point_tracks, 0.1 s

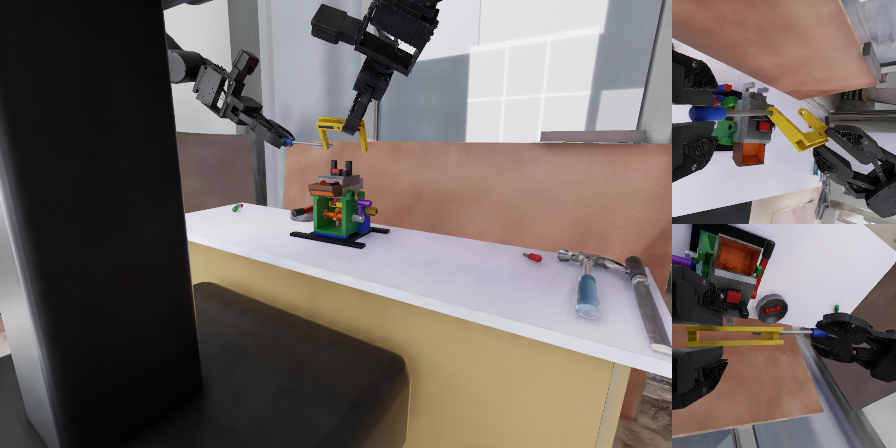R 32 -214 730, -28 36 89, 31 -84 43, 21. L -125 -201 852, 78 61 -14, -37 26 -89, 16. Camera 231, 0 -97 -25
0: (372.3, 80.9, 0.623)
1: (348.3, 129.2, 0.721)
2: (354.0, 115.3, 0.739)
10: (248.9, 114.3, 0.869)
11: (281.5, 142.4, 0.836)
12: (288.8, 141.6, 0.868)

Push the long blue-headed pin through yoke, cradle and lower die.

0: (375.7, 80.7, 0.621)
1: (352.8, 125.6, 0.724)
2: (355.5, 118.7, 0.733)
10: (245.8, 114.3, 0.874)
11: (279.7, 142.1, 0.847)
12: (283.8, 141.7, 0.865)
